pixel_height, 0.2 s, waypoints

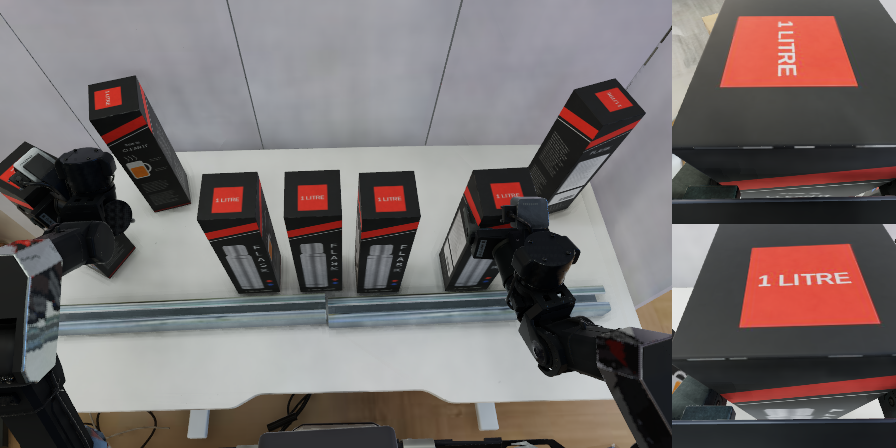R 251 637 380, -4 26 96, 100 -1 4, 87. L -505 640 429, -85 27 45, 47 1 88, 84. Camera 891, -1 87 49, 100 1 0

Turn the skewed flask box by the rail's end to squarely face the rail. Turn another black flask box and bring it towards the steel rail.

R496211252498500500493 L044190251500500500493
